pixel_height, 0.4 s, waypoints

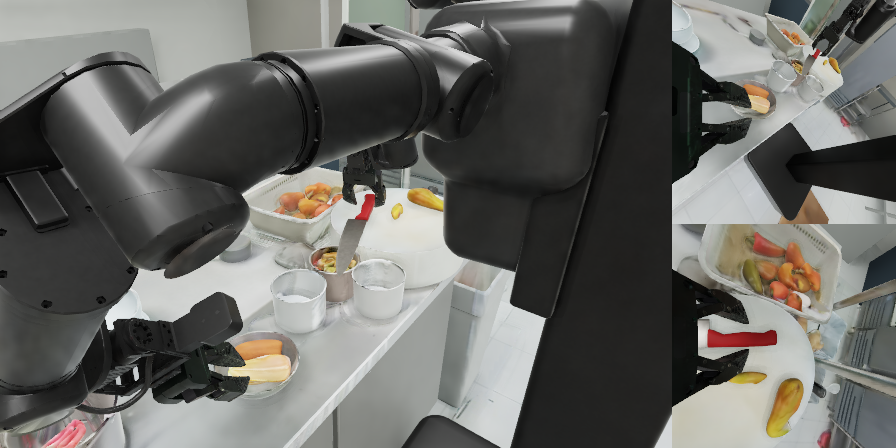R 73 556 1104, 10 90 42, 96 1 -26, 51. L -155 540 503, 39 72 57, 39 44 -81, 21. Camera 685, -1 48 87, 100 1 0

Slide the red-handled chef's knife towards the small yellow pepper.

R366206129500500500449 L240372145501501499501
